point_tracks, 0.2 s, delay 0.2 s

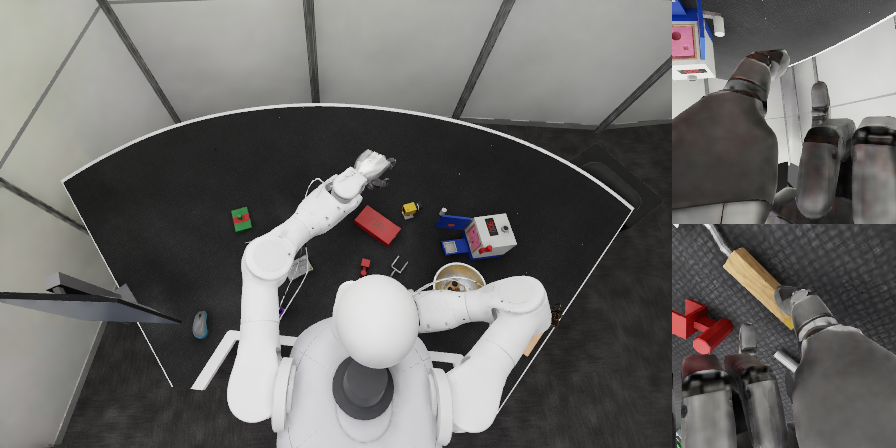R 153 237 1241, 33 -6 94, 79 56 -24, 34, tips -54 -75 197, -50 -117 197, -28 -79 95, -8 -80 88, 11 -86 81. L 176 -170 1184, 43 2 90, 29 -95 -12, 30, tips -50 79 191, -48 119 191, -26 85 90, -5 87 85, 13 92 75. Camera 1293, 0 -40 -92
0: (371.2, 300.2, 1.128)
1: (373.1, 286.5, 1.248)
2: (385.6, 295.8, 1.235)
3: (-0.054, -0.075, 0.197)
4: (-0.050, -0.117, 0.197)
5: (-0.028, -0.079, 0.095)
6: (-0.008, -0.080, 0.088)
7: (0.011, -0.086, 0.081)
10: (376.5, 167.6, 1.076)
11: (390.4, 166.5, 1.181)
12: (385.8, 180.8, 1.187)
13: (-0.050, 0.079, 0.191)
14: (-0.048, 0.119, 0.191)
15: (-0.026, 0.085, 0.090)
16: (-0.005, 0.087, 0.085)
17: (0.013, 0.092, 0.075)

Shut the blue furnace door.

0: (371.2, 300.3, 1.124)
1: (373.0, 286.3, 1.244)
2: (385.9, 296.0, 1.230)
3: (-0.053, -0.075, 0.197)
10: (376.5, 167.6, 1.076)
11: (390.5, 166.2, 1.181)
12: (385.8, 181.0, 1.187)
13: (-0.049, 0.080, 0.190)
14: (-0.048, 0.118, 0.191)
